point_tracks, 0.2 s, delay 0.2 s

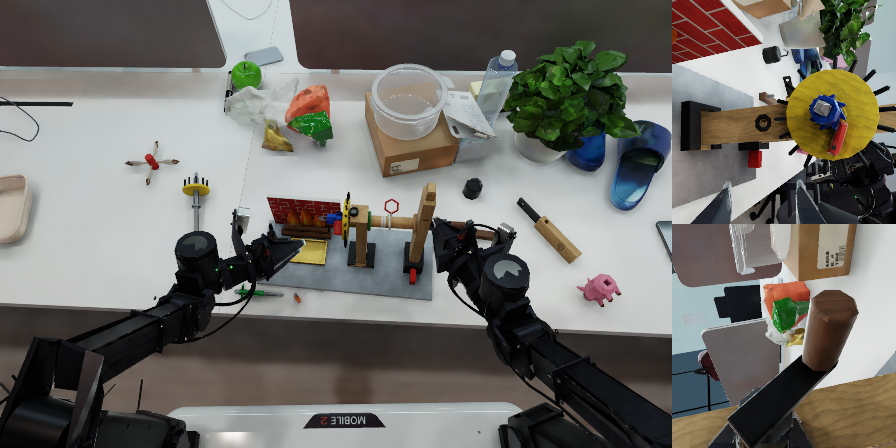R 180 8 775, -37 -67 64, 3 68 73, 22. L -73 44 799, 86 -31 41, 27 -40 -88, 32. Camera 863, -4 -48 -88
0: (476.3, 278.9, 0.697)
1: (438.8, 220.1, 0.759)
2: (435.4, 236.1, 0.790)
10: (233.7, 271.3, 0.751)
11: (298.9, 242.9, 0.777)
12: (293.6, 252.8, 0.822)

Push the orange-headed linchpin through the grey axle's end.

0: (476.1, 279.0, 0.697)
1: (437.9, 224.3, 0.767)
2: (436.3, 232.1, 0.782)
10: (230.5, 285.0, 0.750)
11: (296.9, 262.3, 0.790)
12: (284.9, 264.4, 0.835)
